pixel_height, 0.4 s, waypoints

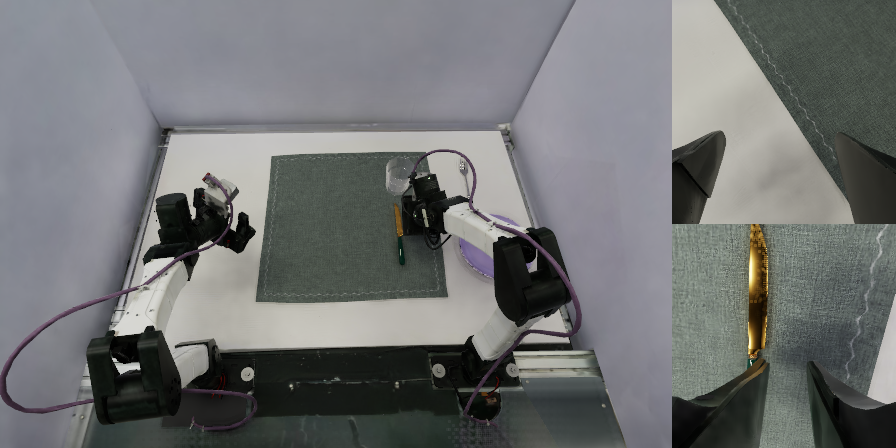R 219 905 523, -7 86 51, 100 4 8, 30. L -236 809 480, 48 48 74, 84 -1 -54, 91. Camera 953, 1 86 51, 100 -1 0

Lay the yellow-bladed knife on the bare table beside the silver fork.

R404234051505504499499 L236222144500500500501
